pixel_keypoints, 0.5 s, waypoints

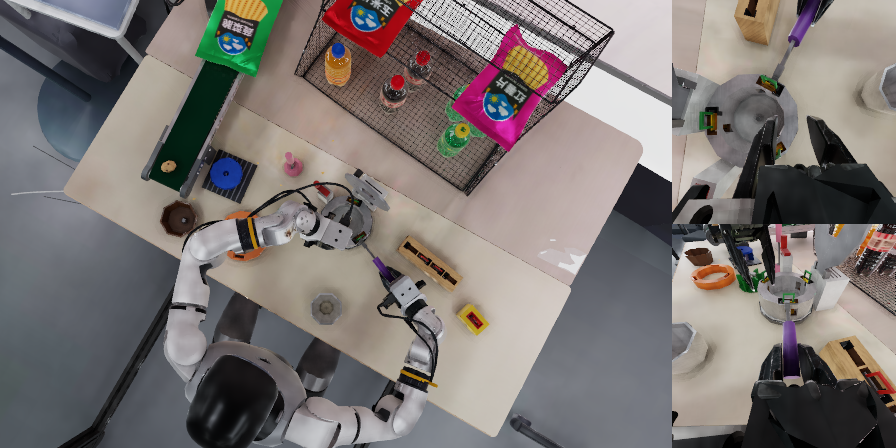R 114 111 1197, -52 -63 58, 79 -61 5, 16. L 0 35 1200, 51 30 81, -41 91 -9, 32. Camera 1268, 0 -9 -100

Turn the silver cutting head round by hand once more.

R585635496550582496557574495 L472499500494540500506505500
